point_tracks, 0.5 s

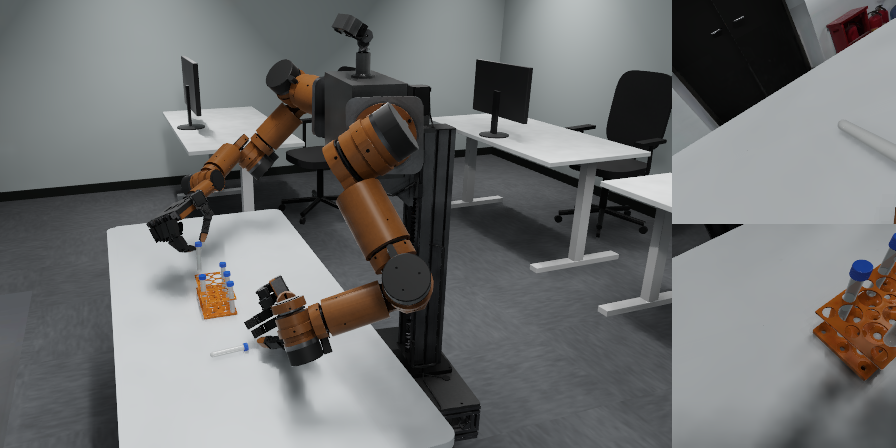R -434 69 1942, 59 81 4, 77 -57 30, 20, tips -97 -80 143, -93 -109 144, -59 -112 139, -37 -90 43, -19 -109 35. L -206 295 1650, -74 67 1, -39 -44 81, 41, tips -95 77 146, -99 120 152, -73 135 148, -37 91 42, -19 109 35. Base. Head 0 60. Camera 886, 0 -94 -34
0: (172.8, 215.0, 1.937)
1: (190.6, 250.1, 1.936)
2: (201.3, 242.7, 1.948)
3: (-0.097, -0.080, 0.143)
4: (-0.093, -0.109, 0.144)
5: (-0.059, -0.112, 0.139)
6: (-0.037, -0.090, 0.043)
7: (-0.019, -0.109, 0.035)
10: (291.4, 305.3, 1.648)
11: (254.6, 329.2, 1.675)
12: (261.3, 342.9, 1.625)
13: (-0.095, 0.077, 0.146)
14: (-0.099, 0.120, 0.152)
15: (-0.073, 0.135, 0.148)
16: (-0.037, 0.091, 0.042)
17: (-0.019, 0.109, 0.035)
base: (0.000, 0.000, 0.000)
head: (0.000, 1.046)

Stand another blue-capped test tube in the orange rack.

0: (171.0, 216.7, 1.944)
1: (190.0, 250.7, 1.939)
2: (200.0, 243.2, 1.949)
3: (-0.096, -0.079, 0.143)
7: (-0.019, -0.109, 0.034)
10: (291.4, 305.3, 1.648)
11: (254.6, 329.3, 1.674)
12: (261.3, 342.8, 1.625)
13: (-0.096, 0.077, 0.146)
15: (-0.074, 0.135, 0.149)
base: (0.000, 0.000, -0.001)
head: (0.000, 1.044)
